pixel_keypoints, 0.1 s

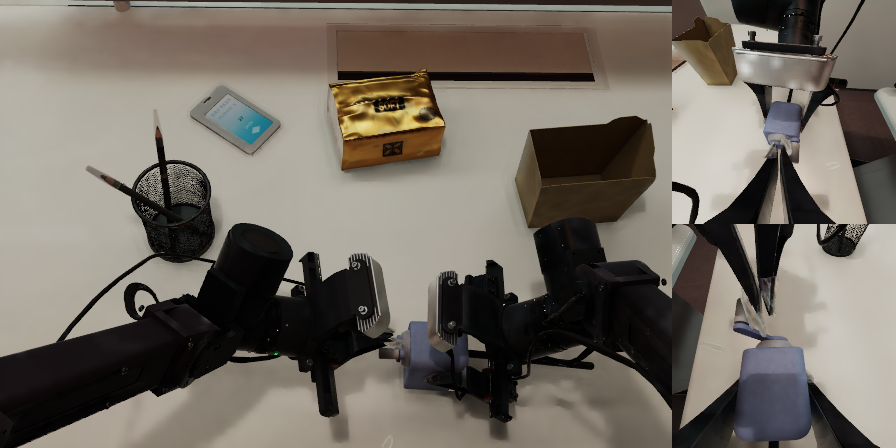R 112 141 864, -73 31 61, 7 -85 52, 57. L 47 119 821, 85 17 50, 12 85 -50, 5. Camera 866, 3 -50 -87

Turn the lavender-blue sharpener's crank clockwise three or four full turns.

R698654500601734504602651497 L442694488547723490544695487
